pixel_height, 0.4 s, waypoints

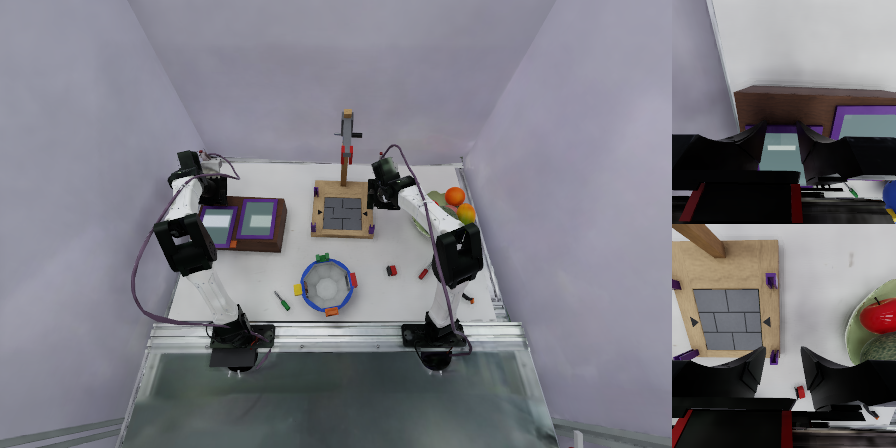R 176 838 562, 1 84 54, 100 1 -3, 60. L -424 862 587, 0 88 48, 100 0 -1, 50. Camera 973, 1 87 50, 100 -2 0

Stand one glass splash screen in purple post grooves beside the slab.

R381205135500500500501 L217199132501501500499
